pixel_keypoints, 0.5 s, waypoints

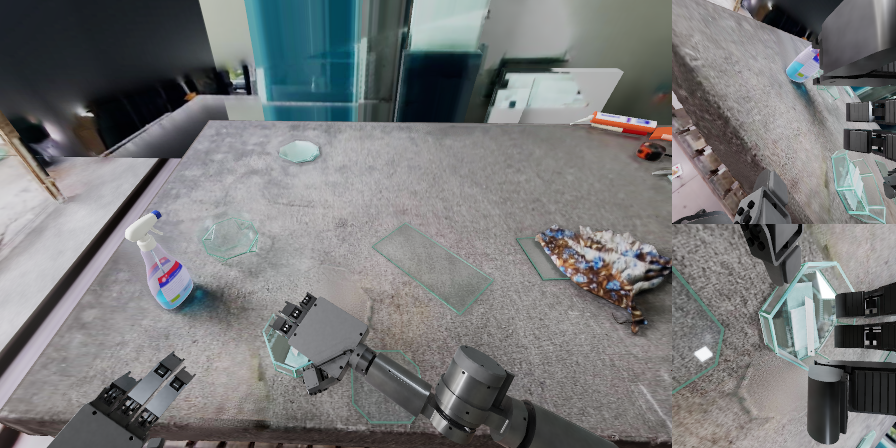R -54 246 631, -13 59 80, 42 76 -50, 47, tips -59 -63 139, -70 -117 137, -46 -135 135, -6 -90 65. L -295 314 535, 2 34 94, 14 -93 33, 79, tips -60 69 138, -74 156 130, -52 182 130, -11 105 32. Base. Camera 696, -1 -72 -69

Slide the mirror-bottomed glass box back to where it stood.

R471657496462659501476712498t500500500i500501500r500500500 L276808500334730501314834498t500500500m500499500r500500500 B500500500
